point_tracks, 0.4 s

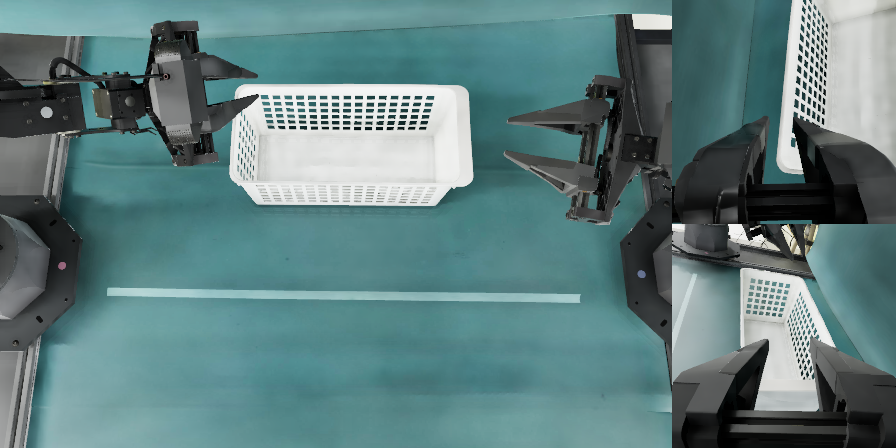R 203 -93 651, -97 -16 20, 18 -98 5, 31. L -106 -160 702, 76 -22 61, 11 97 21, 17. Camera 818, -1 -28 -96
0: (639.7, 154.2, 0.628)
1: (518.5, 161.5, 0.650)
2: (526.0, 115.9, 0.652)
10: (148.0, 96.2, 0.628)
11: (247.7, 103.4, 0.706)
12: (243.3, 71.0, 0.698)

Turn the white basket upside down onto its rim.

0: (614.1, 114.9, 0.687)
1: (505.7, 134.4, 0.718)
2: (505.3, 110.4, 0.725)
10: (94.9, 109.6, 0.691)
11: (200.4, 130.5, 0.727)
12: (200.9, 107.6, 0.732)
